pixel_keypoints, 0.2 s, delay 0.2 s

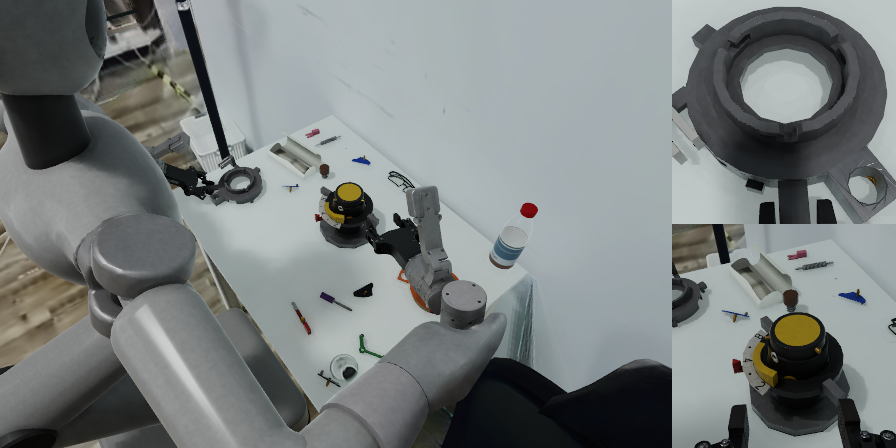R 93 2 783, -33 -50 80, 94 -25 22, 49. L -362 -105 1176, 76 27 59, 16 81 -57, 22. Camera 878, 0 -63 -78

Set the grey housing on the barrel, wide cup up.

R579556500531509499566494501 L333423500374451502375437498
